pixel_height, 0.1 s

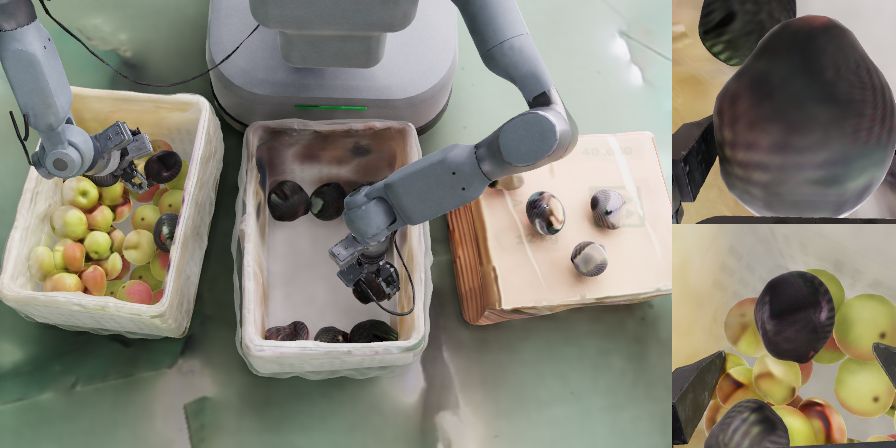R -375 1690 747, 30 90 31, 44 16 -88, 96. L 118 1770 504, 10 98 -18, -62 20 76, 90. Camera 1924, 2 94 34, 100 -2 0

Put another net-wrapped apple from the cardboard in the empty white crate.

R146164234500500500499 L377288135504504496459
